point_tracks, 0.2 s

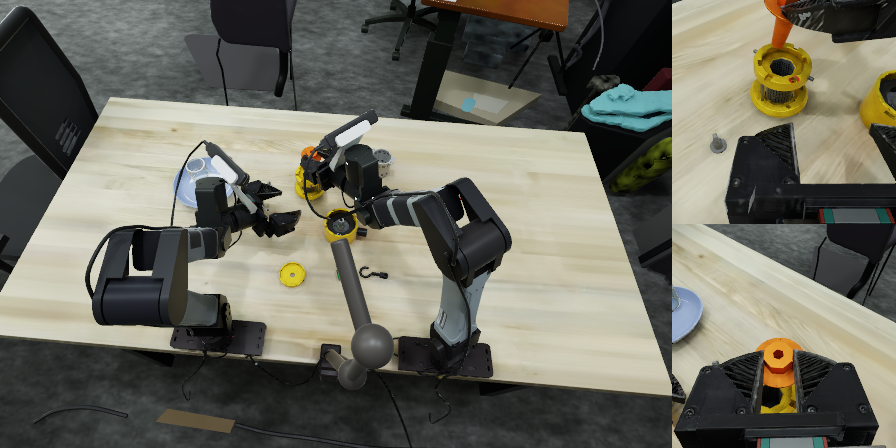R -59 -175 906, -61 -54 59, 78 -55 30, 27. L -120 -56 901, 71 -31 63, 66 62 -43, 74. Camera 846, 2 -50 -87
0: (342.0, 175.2, 0.836)
1: (304.5, 157.6, 0.899)
2: (319.6, 148.3, 0.914)
10: (244.6, 215.6, 0.826)
11: (298.7, 212.7, 0.881)
12: (275.8, 190.1, 0.922)

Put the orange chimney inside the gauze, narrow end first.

0: (340.0, 181.7, 0.850)
1: (303.8, 165.4, 0.917)
2: (316.8, 157.3, 0.930)
10: (244.5, 218.6, 0.825)
11: (299.4, 218.3, 0.876)
12: (279.1, 191.5, 0.913)
